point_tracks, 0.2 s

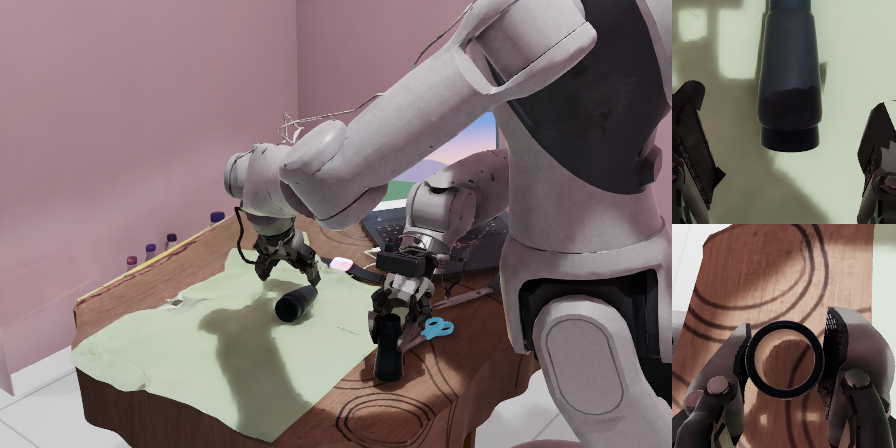R 80 182 1354, -38 85 -36, -88 -20 43, 37. L -75 92 1551, 17 65 74, 92 17 -36, 78. Camera 817, 0 -91 -42
0: (414.2, 273.8, 1.398)
1: (404.2, 346.1, 1.342)
2: (371.2, 336.5, 1.367)
10: (278.9, 231.9, 1.463)
11: (318.5, 281.0, 1.534)
12: (269.2, 270.5, 1.569)

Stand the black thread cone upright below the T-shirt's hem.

0: (414.0, 275.1, 1.399)
1: (398.6, 345.9, 1.347)
2: (376.3, 339.4, 1.364)
10: (279.6, 232.0, 1.464)
11: (319.7, 280.8, 1.534)
12: (269.8, 270.3, 1.570)
